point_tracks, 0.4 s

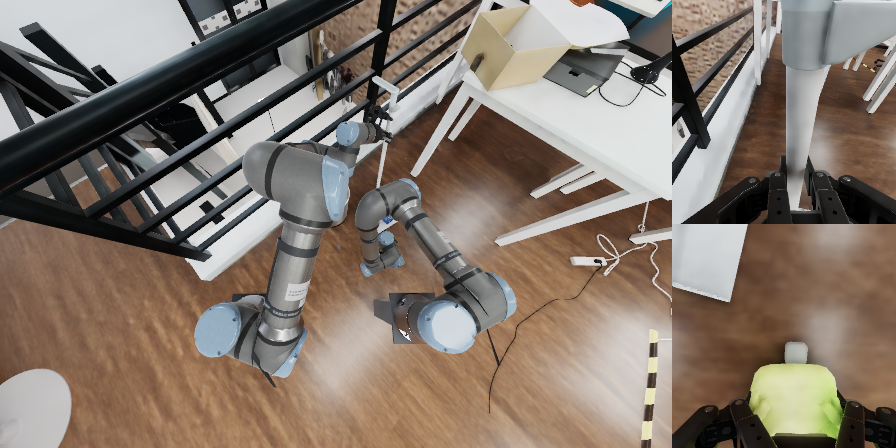R 264 174 1327, 0 34 94, 72 65 -23, 71. L 229 -404 892, 64 -31 71, 70 61 -36, 21. Camera 1322, 0 -33 -94
0: (379.2, 246.0, 1.214)
1: (370.4, 245.6, 1.338)
2: (380.9, 254.9, 1.316)
10: (373.7, 133.7, 0.807)
11: (390.8, 135.9, 0.885)
12: (383.6, 131.8, 0.899)

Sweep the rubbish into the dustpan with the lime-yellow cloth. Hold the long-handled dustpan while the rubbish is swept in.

0: (383.5, 242.8, 1.220)
1: (374.1, 244.3, 1.340)
2: (385.0, 250.2, 1.326)
10: (373.7, 133.7, 0.808)
11: (389.0, 134.9, 0.888)
12: (385.4, 132.9, 0.896)
